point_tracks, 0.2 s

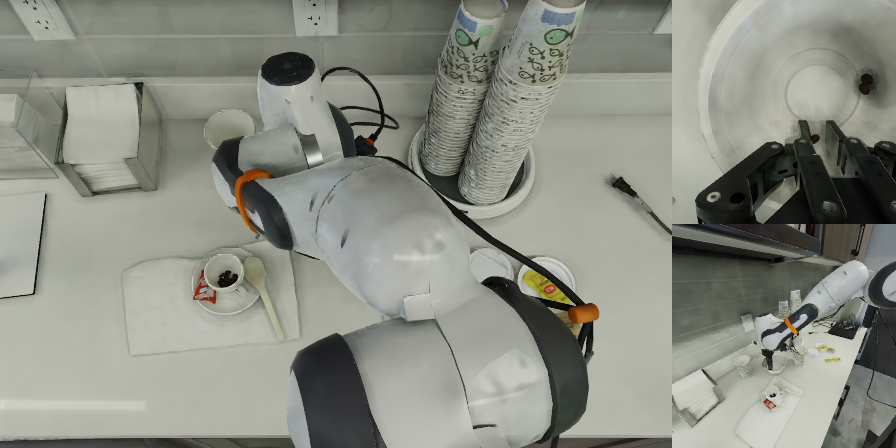R -60 -40 1003, 1 45 89, -59 72 -36, 21. Camera 893, -1 -45 -89
0: (297.9, 165.3, 0.896)
1: (309.8, 193.8, 1.010)
2: (295.9, 210.0, 0.995)

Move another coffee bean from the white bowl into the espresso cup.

0: (297.6, 165.5, 0.899)
1: (309.7, 193.3, 1.014)
2: (295.8, 209.6, 0.999)
